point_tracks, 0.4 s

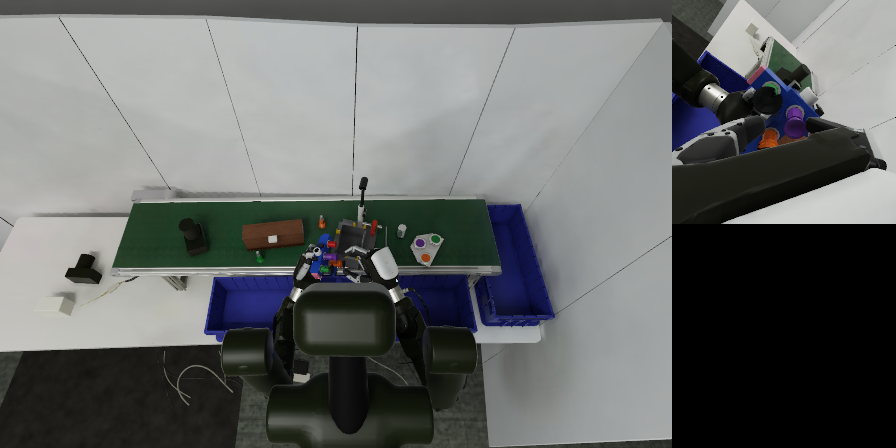R 28 115 1068, -91 -2 41, -7 -98 -20, 36, tips -6 120 172, -8 175 178, -15 118 112, -34 121 109, -54 124 107. L -76 96 1132, 23 -45 -86, 23 -83 50, 22, tips 5 130 167, 8 173 170, 20 125 109, 38 127 108, 58 129 106. Camera 1270, -2 -51 -86
0: (385.8, 266.6, 1.018)
1: (346.2, 273.2, 1.073)
2: (344.9, 254.6, 1.062)
3: (-0.006, 0.120, 0.172)
4: (-0.008, 0.175, 0.178)
5: (-0.015, 0.118, 0.112)
6: (-0.034, 0.121, 0.109)
7: (-0.054, 0.124, 0.107)
10: (305.2, 269.1, 1.235)
11: (313.0, 249.5, 1.142)
12: (309.4, 261.4, 1.122)
13: (0.005, 0.130, 0.167)
14: (0.008, 0.173, 0.170)
15: (0.020, 0.125, 0.109)
16: (0.038, 0.127, 0.108)
17: (0.058, 0.129, 0.106)

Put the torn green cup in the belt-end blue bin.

0: (374.5, 271.7, 1.019)
1: (335.4, 279.9, 1.073)
2: (333.9, 258.1, 1.062)
3: (-0.006, 0.119, 0.173)
10: (305.2, 269.2, 1.235)
11: (312.1, 252.6, 1.137)
12: (310.3, 258.3, 1.127)
